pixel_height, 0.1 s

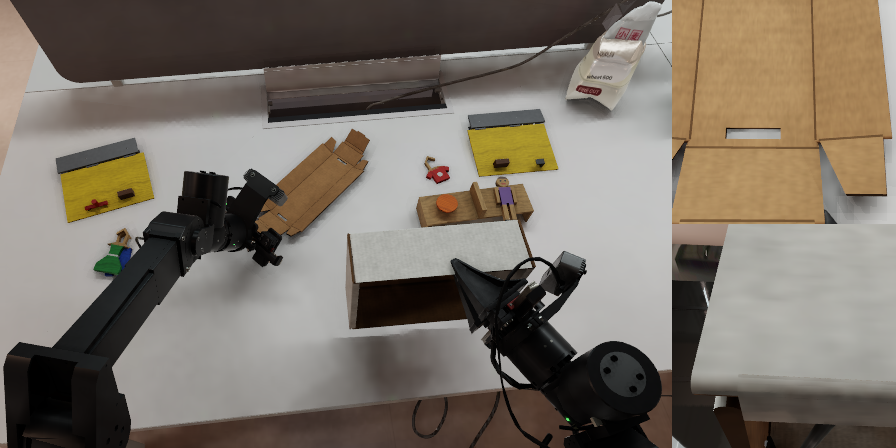R 142 512 234, -58 0 81, 0 100 0, 3. L -126 744 416, 41 77 48, 76 1 -66, 52. Camera 756, 0 87 50, 100 0 0

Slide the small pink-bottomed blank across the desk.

R461269244500500500497 L261248012499513501458
